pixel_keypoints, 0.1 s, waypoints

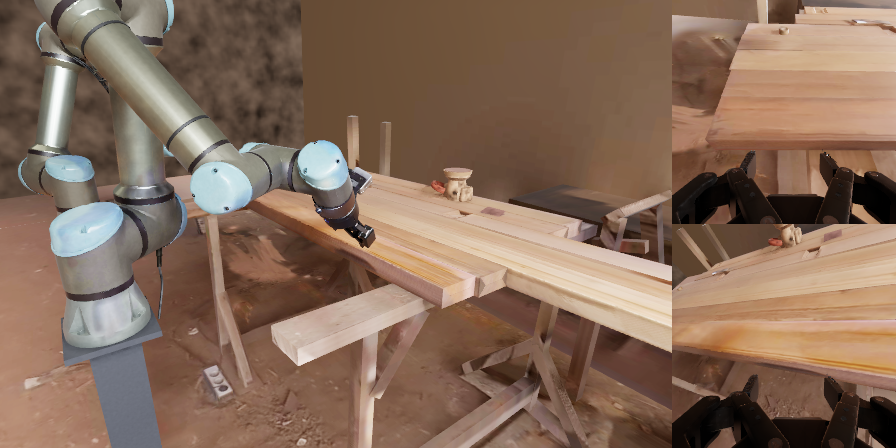R 33 24 936, 20 40 90, 77 51 -40, 74. L -546 -221 1737, 55 60 58, 57 23 -79, 71. Camera 463, 0 -94 -34

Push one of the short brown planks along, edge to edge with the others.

R504467485495485490532521484 L348385494374417491366412498
